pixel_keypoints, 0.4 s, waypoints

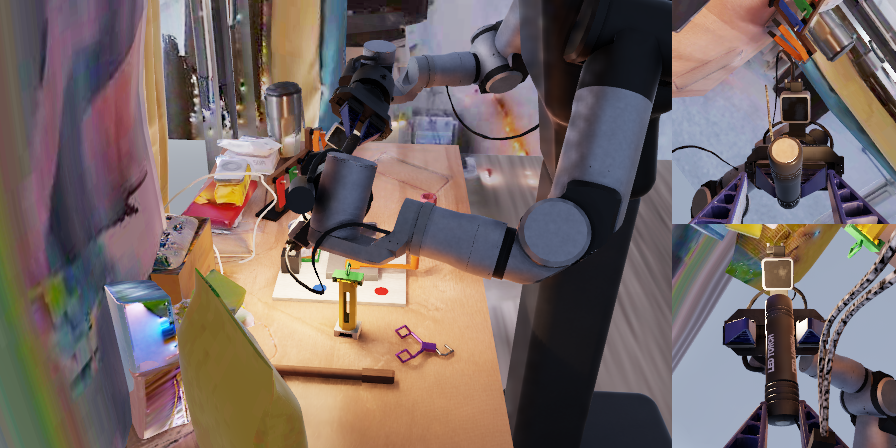R 32 -148 1230, -24 60 -77, 80 57 20, 20. L -2 -86 1173, -6 -19 98, -81 -56 -16, 49. Camera 759, 0 -86 -51

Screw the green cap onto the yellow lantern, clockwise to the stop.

R529327497510375501519384498 L514430469485443477526477466
